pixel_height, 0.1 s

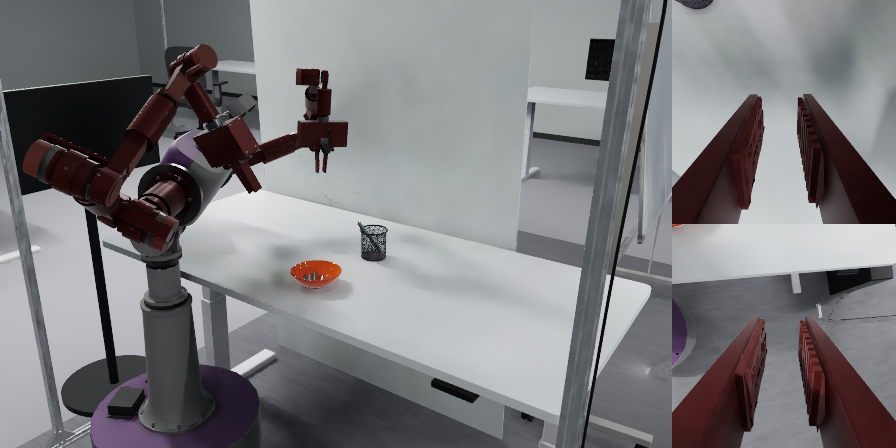R -193 414 1388, 48 88 2, 63 -33 -71, 16. L -51 542 2022, -5 100 -4, -93 -7 -36, 17. Camera 827, 0 34 94, 100 0 0

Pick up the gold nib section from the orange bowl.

R272189394496489506498 L320185241504517518499
